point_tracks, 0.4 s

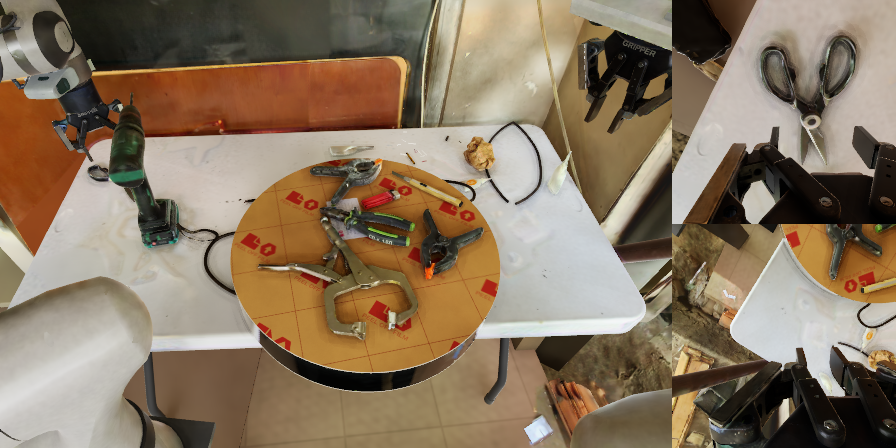R 371 -146 595, 1 67 74, -61 -58 53, 31. L -516 -163 973, 8 73 68, 80 -46 39, 73. Camera 694, -1 -66 -75
0: (650.9, 31.4, 0.506)
1: (622.2, 126.8, 0.581)
2: (587.7, 110.2, 0.608)
10: (82.3, 103.2, 0.892)
11: (128.4, 144.1, 0.991)
12: (86.9, 160.2, 0.955)

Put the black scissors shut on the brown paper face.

0: (650.9, 31.5, 0.506)
1: (622.1, 126.9, 0.581)
2: (587.6, 110.3, 0.608)
10: (87.6, 115.7, 0.913)
11: (132.5, 155.0, 1.011)
12: (92.1, 171.3, 0.974)
